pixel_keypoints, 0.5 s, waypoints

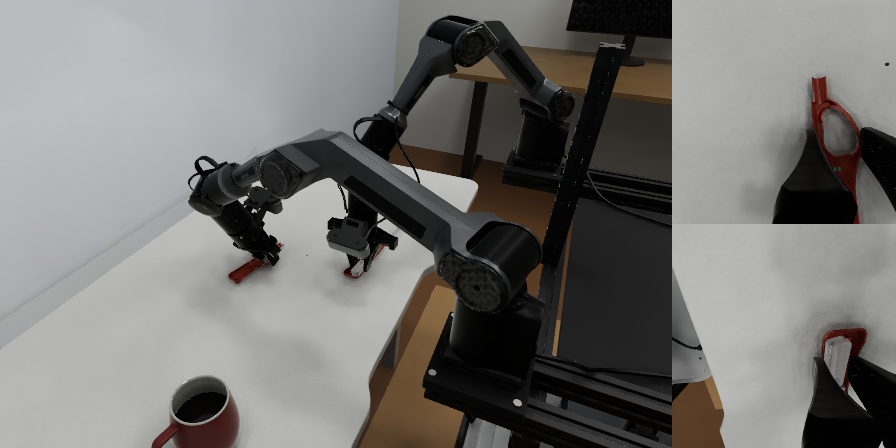R 49 78 968, -1 85 53, -87 -27 41, 24. L -145 64 1004, 32 53 78, 76 35 -55, 38. Camera 611, 0 -84 -54

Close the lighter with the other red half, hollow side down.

R532457487541545482510527491 L405480482441535486425523481
